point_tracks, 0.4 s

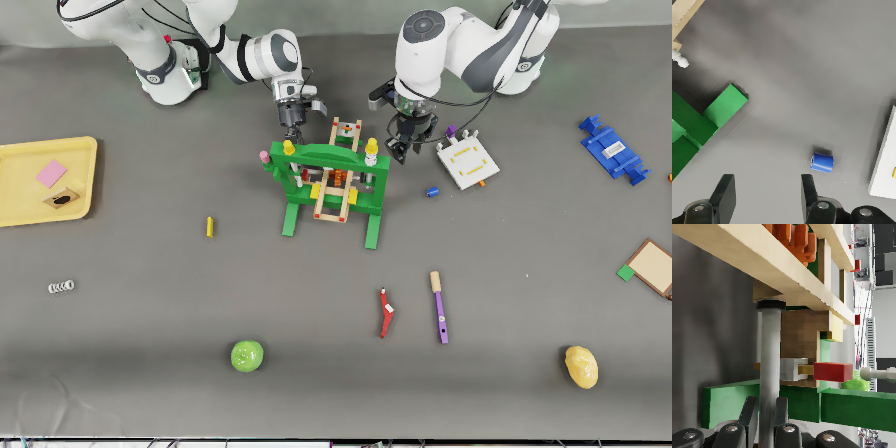R -106 -159 1114, 11 99 10, -10 11 -99, 12. L 179 -170 980, 8 46 88, 79 -57 22, 44. Camera 1061, -4 -32 -95
0: (292.7, 122.4, 1.102)
1: (299.0, 166.6, 1.130)
2: (296.7, 166.2, 1.098)
10: (413.9, 120.5, 0.874)
11: (419.4, 147.4, 0.987)
12: (399.6, 161.3, 0.973)

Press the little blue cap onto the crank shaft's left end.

0: (294.6, 122.3, 1.102)
1: (301.0, 166.3, 1.123)
2: (299.6, 166.1, 1.103)
10: (438.7, 122.8, 0.868)
11: (438.1, 145.1, 0.987)
12: (426.7, 164.9, 0.966)
